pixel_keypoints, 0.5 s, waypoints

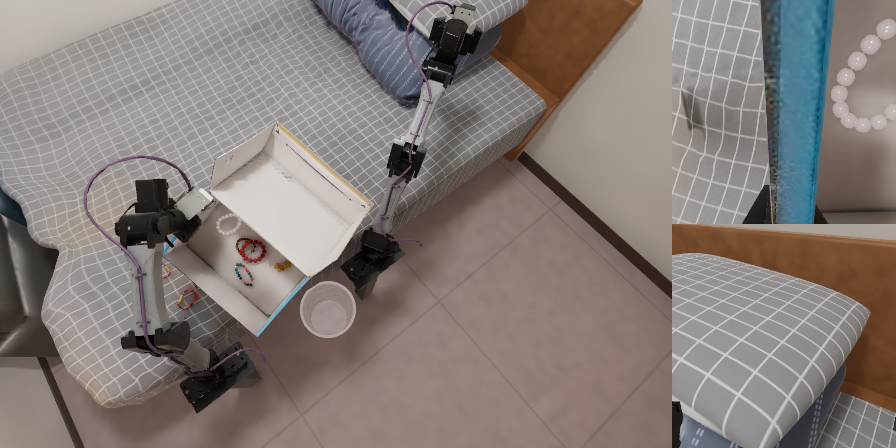R 373 -602 1133, 39 -80 46, 92 36 -15, 90. L -382 -17 1005, 10 -10 99, 75 67 -1, 5. Camera 1460, 0 -39 -92

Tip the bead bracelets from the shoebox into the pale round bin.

R613238500605196500640211500 L377473498413465481411456480
